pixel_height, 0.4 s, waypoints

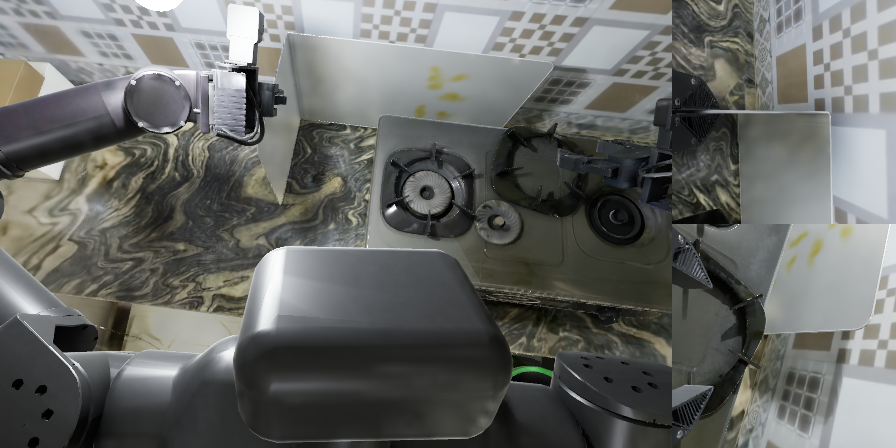R 509 680 359, -15 75 64, 98 1 22, 86. L -129 632 459, 10 79 61, 99 1 -17, 3. Camera 959, 0 96 28, 100 0 0

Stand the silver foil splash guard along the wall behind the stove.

R600143269495506499501 L314100326500500500497
